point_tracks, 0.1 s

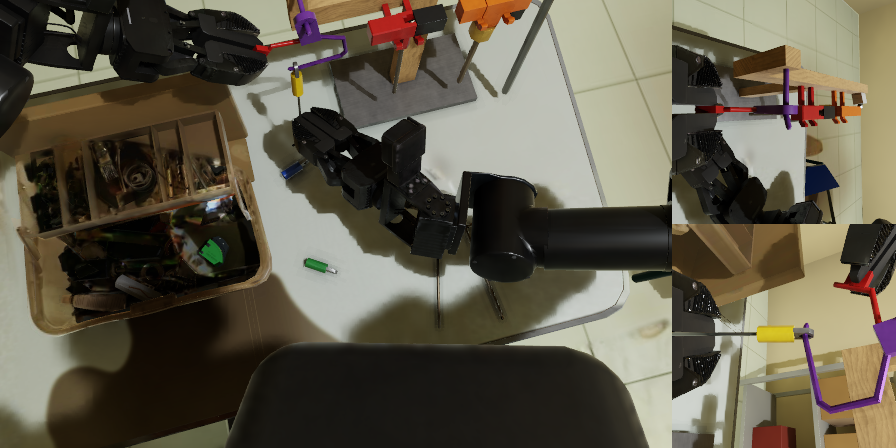R -44 -150 747, -67 -62 40, 74 -57 36, 3. L -100 -208 613, 78 -8 62, 25 95 -20, 7. Camera 780, 0 -23 -97
0: (362.9, 169.5, 0.699)
1: (300.3, 126.1, 0.743)
2: (312.1, 118.4, 0.751)
10: (154.0, 36.7, 0.539)
11: (255.9, 61.6, 0.611)
12: (251.1, 42.0, 0.616)

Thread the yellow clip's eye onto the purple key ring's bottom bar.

0: (365.3, 169.5, 0.699)
1: (303.7, 125.7, 0.744)
2: (314.0, 118.9, 0.751)
10: (154.2, 36.6, 0.539)
11: (255.5, 59.0, 0.611)
12: (251.9, 44.4, 0.615)
